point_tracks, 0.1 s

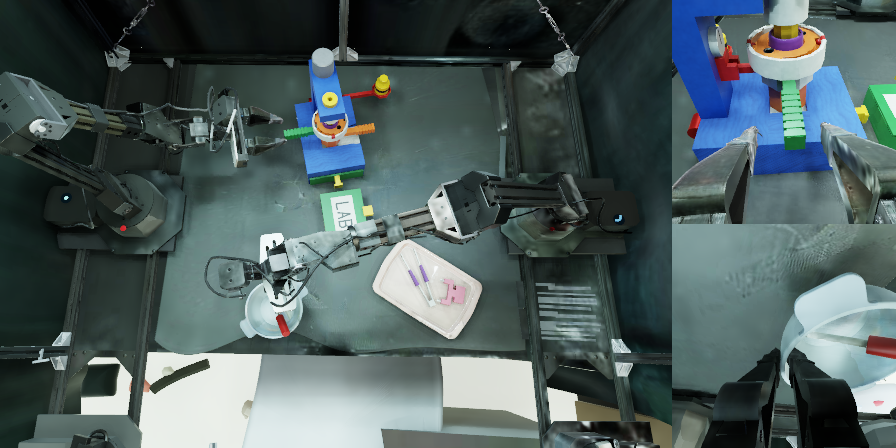R -137 123 906, -33 33 88, 20 94 -28, 4. L -124 -203 944, 95 -11 30, 19 95 -26, 41. Camera 983, 1 -27 -96
0: (284.1, 268.7, 0.800)
1: (270.4, 276.8, 0.909)
2: (272.2, 287.8, 0.903)
10: (223.8, 134.3, 0.908)
11: (282.0, 144.2, 0.937)
12: (277.7, 119.6, 0.952)

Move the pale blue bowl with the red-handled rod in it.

0: (280.0, 269.7, 0.796)
1: (264.4, 278.2, 0.903)
2: (265.7, 287.5, 0.897)
10: (223.9, 134.4, 0.908)
11: (282.0, 144.1, 0.937)
12: (277.7, 119.8, 0.952)
